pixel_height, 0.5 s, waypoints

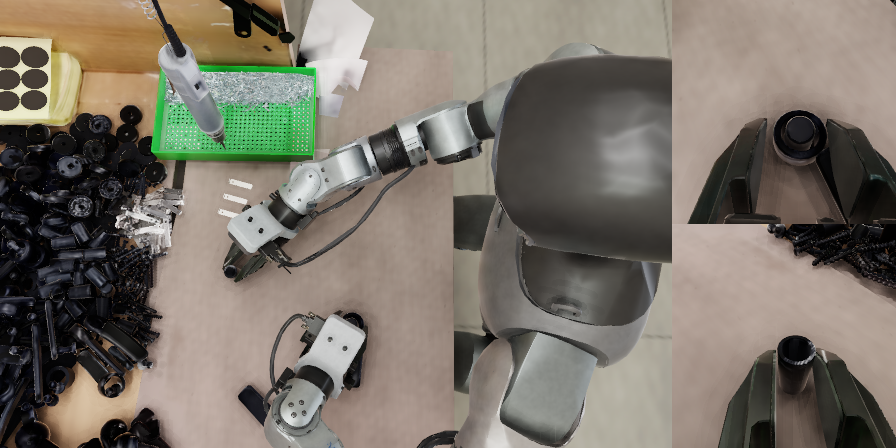R -142 730 114, -66 41 -63, -68 1 73, 18. L 23 730 38, 43 62 66, 85 -2 -53, 35. Camera 756, 0 97 24, 100 0 0

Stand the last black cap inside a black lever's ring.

R238263050496501500482 L347323055502503504504
